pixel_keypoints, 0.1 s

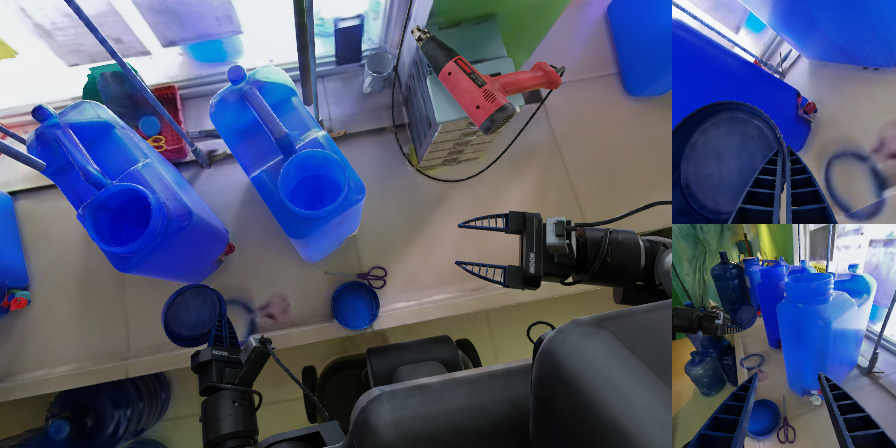R 211 35 657, -97 -9 24, 16 -94 31, 59. L -224 190 787, -25 -72 65, 71 32 63, 4. Camera 1022, 0 -23 -97

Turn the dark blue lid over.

R707543500626565501629500499 L401736483404641472398638475
